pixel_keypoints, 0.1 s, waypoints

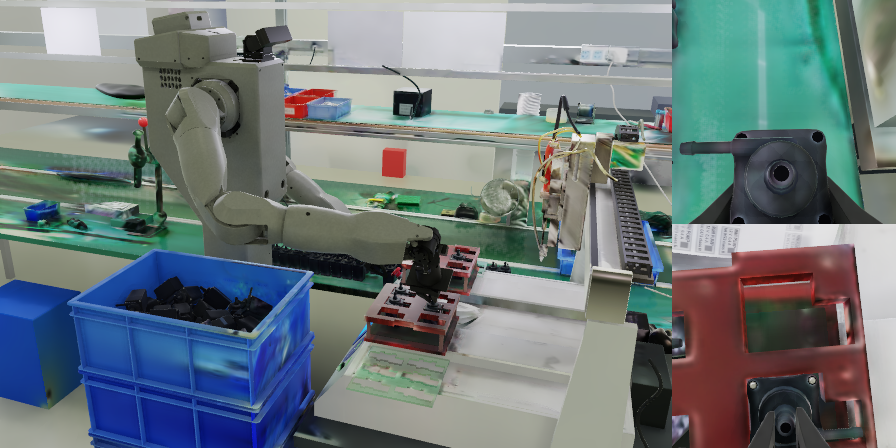R 243 186 1598, 21 67 71, 91 14 -39, 11. L 183 177 2319, 63 78 -1, -38 30 -87, 42. Camera 1017, 0 -94 -34

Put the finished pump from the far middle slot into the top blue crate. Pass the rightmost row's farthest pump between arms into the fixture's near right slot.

R592547491593591491601592493 L530520496549561499554555494
